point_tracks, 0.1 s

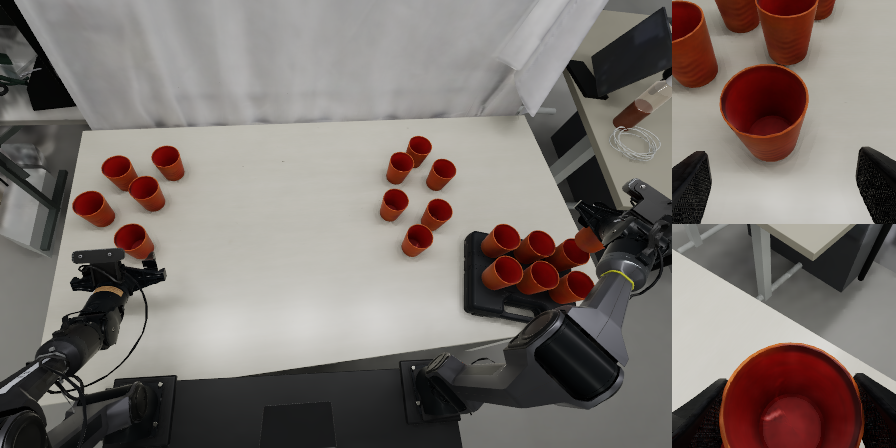R 570 5 738, 49 -10 87, 69 65 -32, 67. L -439 78 758, -23 -43 88, 97 -9 21, 80. Camera 865, 11 -43 -90
0: (622.8, 233.6, 0.634)
1: (591.6, 213.2, 0.752)
2: (630.6, 240.4, 0.724)
10: (111.6, 294.1, 0.653)
11: (155.4, 257.8, 0.768)
12: (103.8, 263.1, 0.747)

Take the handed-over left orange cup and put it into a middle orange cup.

0: (624.6, 240.2, 0.659)
1: (601.4, 226.7, 0.771)
2: (618.9, 242.5, 0.759)
10: (113.8, 293.4, 0.677)
11: (155.0, 258.6, 0.794)
12: (105.3, 267.1, 0.774)
